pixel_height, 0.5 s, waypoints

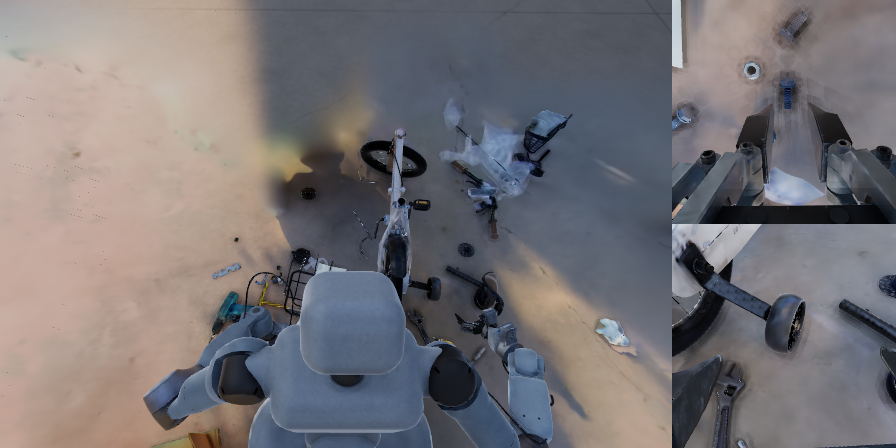R 496 1332 432, -27 58 77, 94 1 33, 101. L -202 1537 350, 17 98 -3, -14 0 -99, 22. Camera 1565, 1 86 51, 100 -1 0

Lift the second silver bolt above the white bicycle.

L284345010500500500499
